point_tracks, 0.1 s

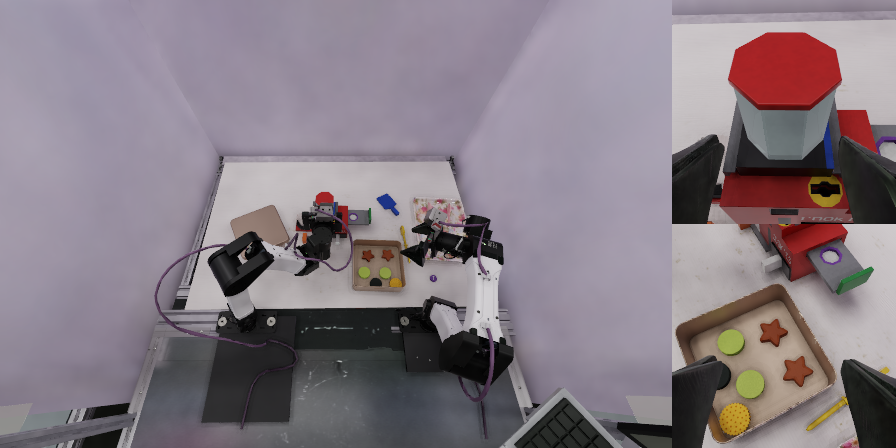R 230 51 811, -82 -23 53, 50 -74 45, 82. L -46 -40 952, 0 -83 55, 100 1 1, 83. Camera 945, 1 -51 -86
0: (450.0, 251.3, 0.748)
1: (403.4, 253.1, 0.788)
2: (415.6, 228.0, 0.834)
10: (322.3, 241.8, 0.886)
11: (337.4, 213.4, 0.952)
12: (309.3, 213.0, 0.951)

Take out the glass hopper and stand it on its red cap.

0: (450.0, 251.2, 0.748)
1: (403.4, 253.1, 0.788)
2: (415.7, 227.9, 0.834)
10: (323.0, 238.0, 0.893)
11: (338.7, 210.5, 0.960)
12: (311.0, 209.5, 0.959)
